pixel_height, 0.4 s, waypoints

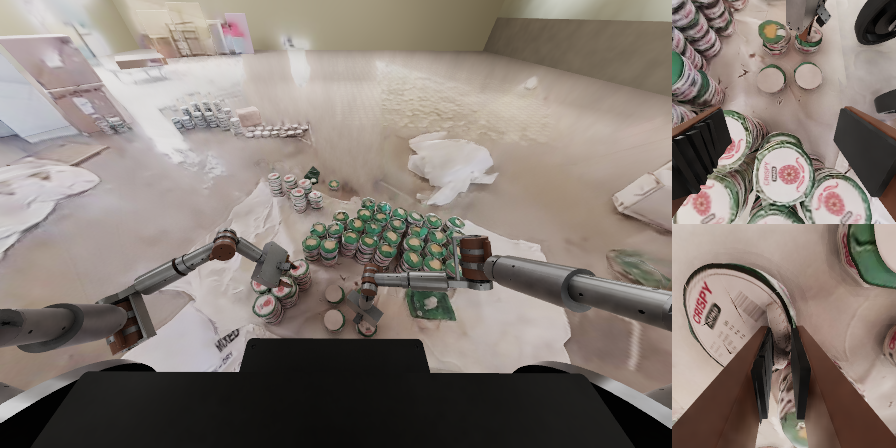R 118 895 249, 2 100 -1, -76 2 65, 11. L -175 693 341, 57 82 -5, -9 0 -100, 72. Base. Camera 964, 0 75 67, 100 -1 0

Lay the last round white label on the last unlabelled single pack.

R359315064502499502519 L291276271500500500499
